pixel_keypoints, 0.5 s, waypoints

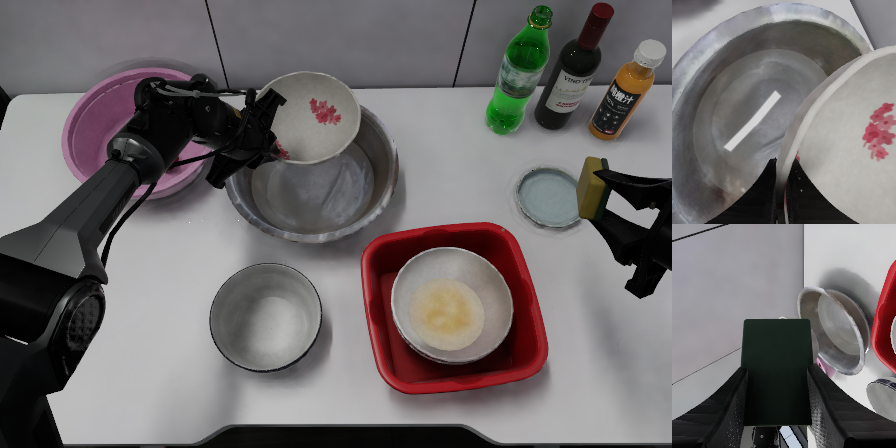R 274 -29 609, -48 -49 73, -7 85 53, 34. L -94 -103 835, 32 9 94, 60 -79 -13, 4. Camera 846, -2 -45 -89

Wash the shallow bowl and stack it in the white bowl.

R867550500769445515763471485 L277349493329368500323387497
